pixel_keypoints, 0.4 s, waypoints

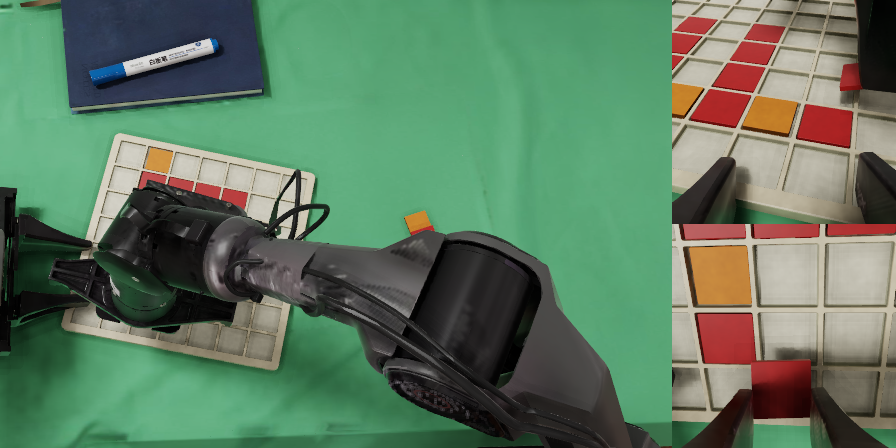R -187 84 827, -23 33 92, 96 25 15, 24. L -259 49 852, 89 7 45, 8 94 -32, 50. Camera 865, 11 -31 -94

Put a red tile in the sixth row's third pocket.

R313574519289617516327631515 L125568517236635529237531530
